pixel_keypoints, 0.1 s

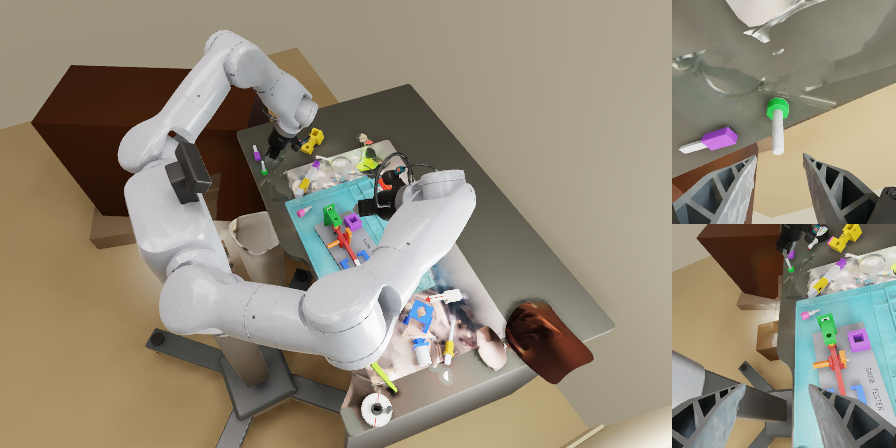R 63 -35 968, -54 5 84, 84 -10 54, 41. L -239 -231 1424, -50 45 74, -14 80 -58, 31. Camera 1118, 0 -57 -82

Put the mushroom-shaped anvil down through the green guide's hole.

R561470499515478498539475501 L445368500430406502432393498
